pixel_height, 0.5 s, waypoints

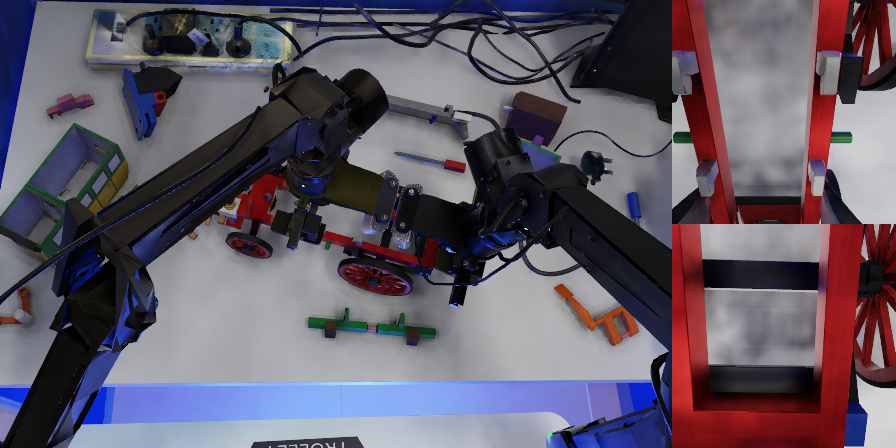R 186 805 289, -28 96 7, 28 2 96, 22. L 11 774 340, 0 100 0, -28 0 -96, 64. Camera 856, 5 92 38, 100 -6 0

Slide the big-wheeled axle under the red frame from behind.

R441256052500500501478 L310209081501500499514
